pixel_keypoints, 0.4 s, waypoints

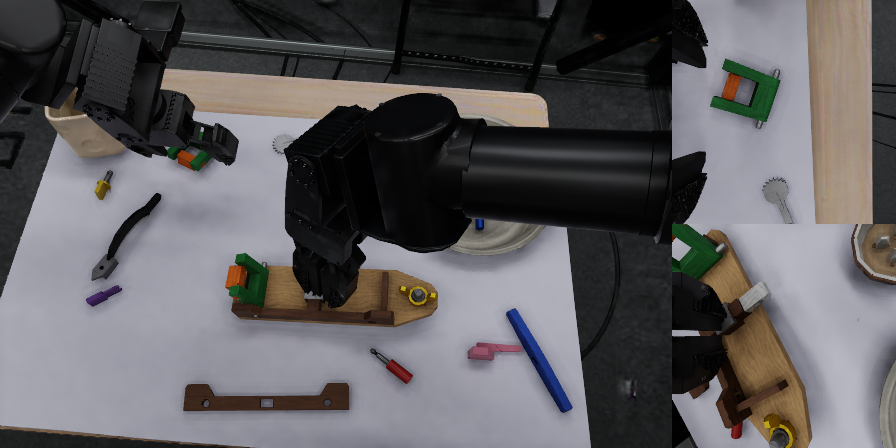R -16 86 699, -5 64 77, 82 47 -34, 5. L -206 -96 794, 11 25 96, 98 11 -14, 80. Camera 759, 0 -41 -91

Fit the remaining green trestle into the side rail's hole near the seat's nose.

R493516508484595506497608508 L326341509392403507327381510
